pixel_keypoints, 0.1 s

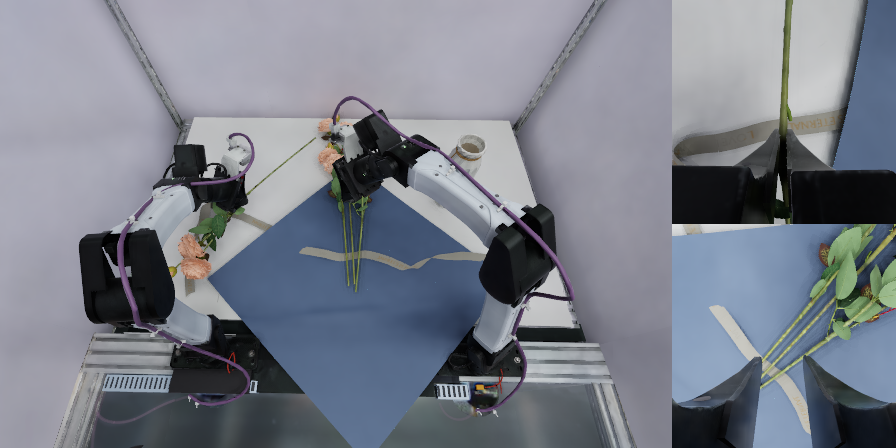R 33 -75 814, -50 9 86, 73 -50 47, 34. L -245 -66 895, 44 -15 88, 81 48 -33, 4. Camera 842, -1 -49 -87

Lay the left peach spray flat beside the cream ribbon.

R538444513508457527524450516 L374468516402456524397454518
